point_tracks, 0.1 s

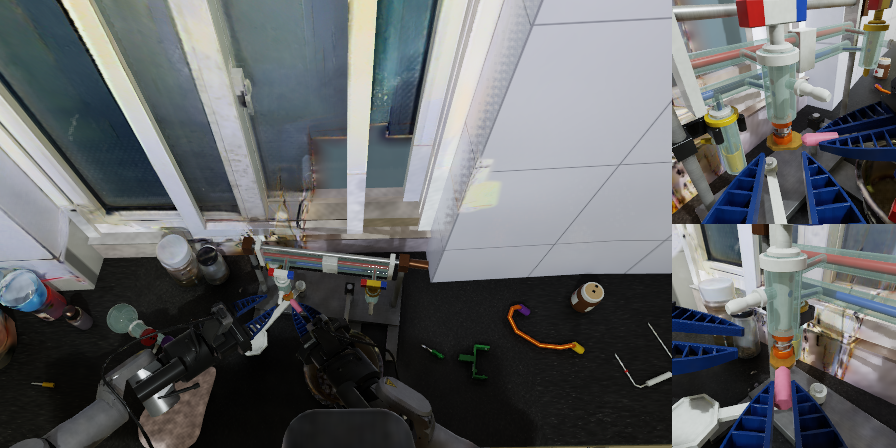R -80 190 1188, -58 -58 57, 79 -56 24, 13. L -151 176 1177, 78 -48 39, 61 70 -37, 29. Camera 1316, -2 -45 -89
0: (331.1, 349.4, 1.119)
1: (293.4, 315.1, 1.184)
2: (305.5, 306.1, 1.192)
10: (218.2, 336.3, 1.129)
11: (272.6, 313.7, 1.168)
12: (259.9, 296.8, 1.186)

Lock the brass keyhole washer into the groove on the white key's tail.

0: (330.2, 348.3, 1.119)
1: (295.0, 312.3, 1.186)
2: (302.4, 306.9, 1.191)
10: (218.2, 336.4, 1.129)
11: (272.8, 314.0, 1.168)
12: (259.8, 296.7, 1.186)
